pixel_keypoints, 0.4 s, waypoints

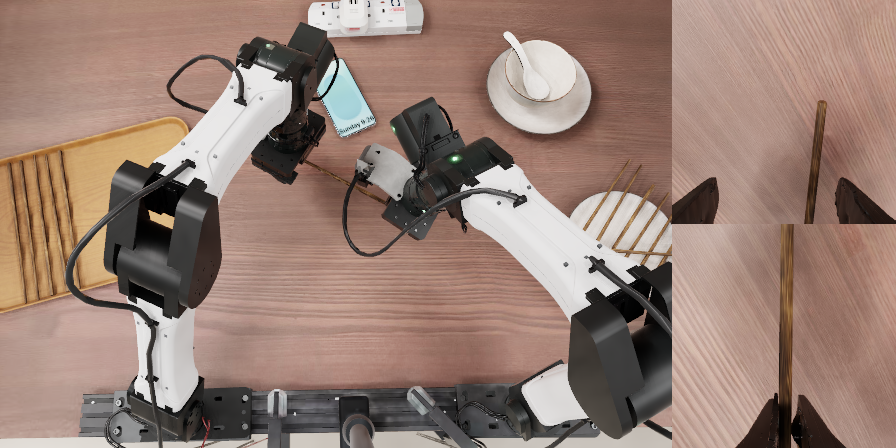R 93 -23 846, -23 14 96, 52 -82 24, 5. L -69 -95 878, -3 33 94, 50 -82 30, 58. Camera 889, -1 -30 -95

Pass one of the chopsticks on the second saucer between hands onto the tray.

R587448486550480487556464486 L456350490475379490450436494
